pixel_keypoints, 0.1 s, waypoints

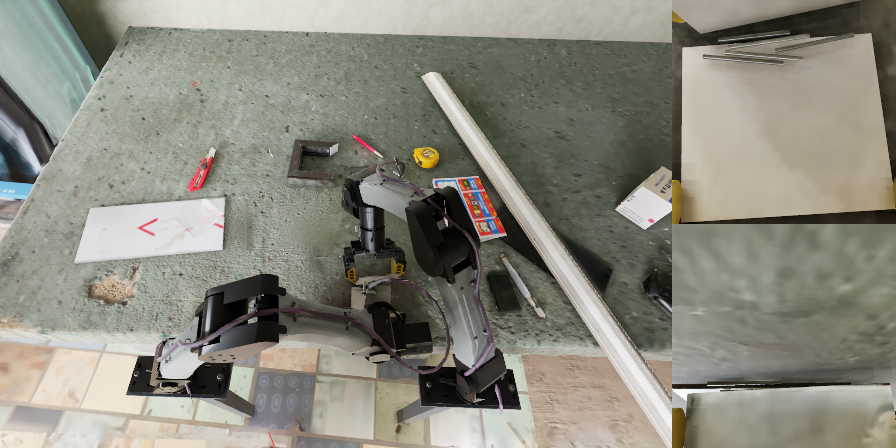R 94 129 876, 7 93 37, 99 -10 5, 90. L 81 217 838, 3 -5 100, 100 9 -3, 90. Camera 835, 2 -53 -84

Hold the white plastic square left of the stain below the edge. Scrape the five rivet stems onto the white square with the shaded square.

R531515495515586495554579496 L538666503554643503514637502
